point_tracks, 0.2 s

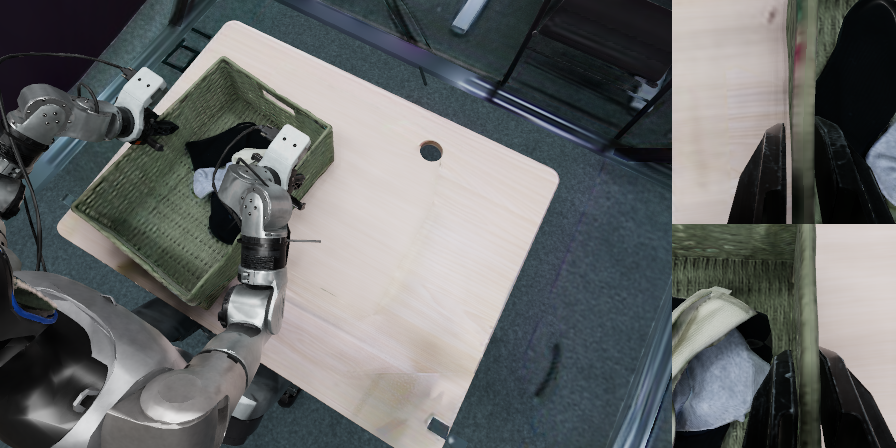R -67 -82 744, 36 -19 92, 82 54 -21, 9. L -306 -180 779, 34 -15 93, 80 56 -20, 11. Camera 762, 0 -33 -94
0: (262.6, 184.3, 0.634)
1: (291.1, 173.2, 0.747)
2: (304.5, 181.8, 0.741)
10: (116.2, 121.9, 0.668)
11: (175.9, 130.8, 0.776)
12: (163.9, 122.3, 0.783)

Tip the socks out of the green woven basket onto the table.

0: (268.1, 178.0, 0.623)
1: (298.7, 167.3, 0.734)
2: (308.0, 173.3, 0.730)
10: (118.7, 115.5, 0.658)
11: (177.3, 122.2, 0.766)
12: (169.3, 116.6, 0.770)
